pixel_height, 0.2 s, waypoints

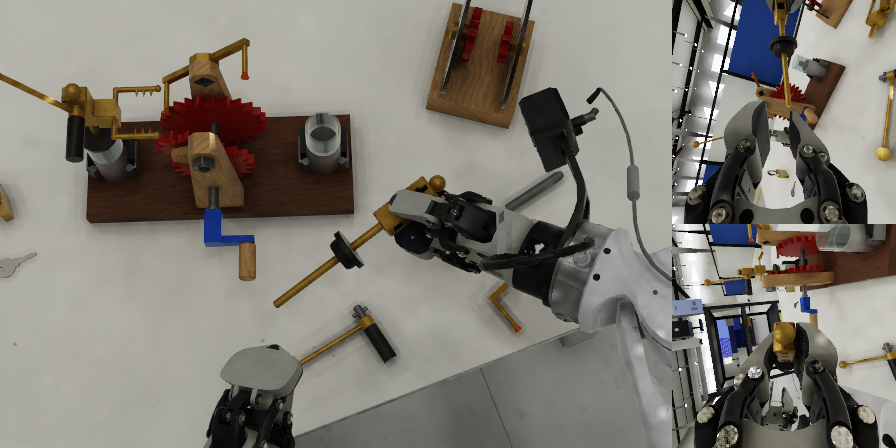R 57 743 259, -82 33 46, 35 93 -5, 16. L -47 756 133, 29 9 95, 35 92 -19, 19. Camera 925, 0 95 31, 100 0 0

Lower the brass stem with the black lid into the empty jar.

R392186199511500485484 L243364170494504485501
